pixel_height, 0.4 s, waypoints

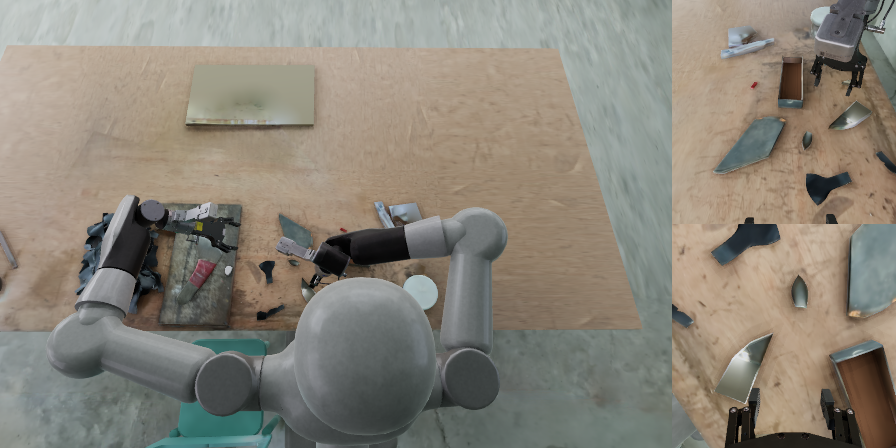R -40 1088 231, -17 98 7, 45 1 89, 59. L -297 1019 333, 70 71 1, 0 0 -100, 69. Camera 1179, 2 94 34, 100 -2 0

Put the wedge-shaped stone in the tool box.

R310296069502551501499 L234236160500500500501
